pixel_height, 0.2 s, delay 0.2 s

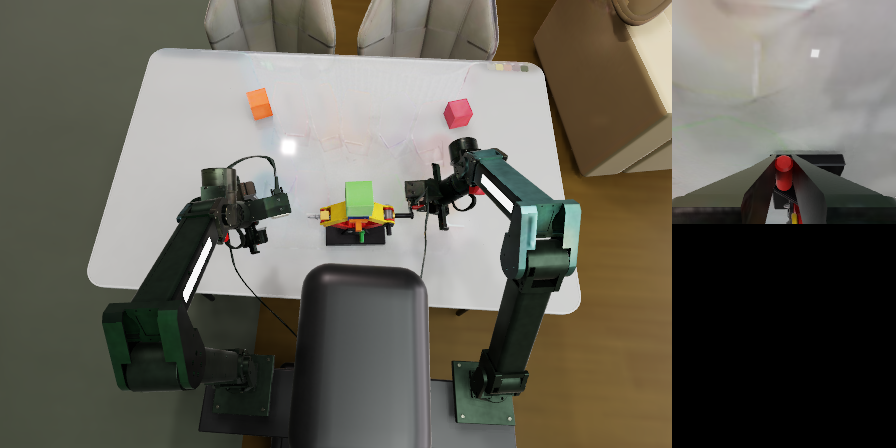R 211 877 362, -42 91 -1, 1 -1 -100, 12. L -189 797 312, 20 91 37, -24 -32 92, 63. Camera 949, -1 94 34, 100 1 0

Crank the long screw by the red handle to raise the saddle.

R421209067501500499488 L259215152500500500501
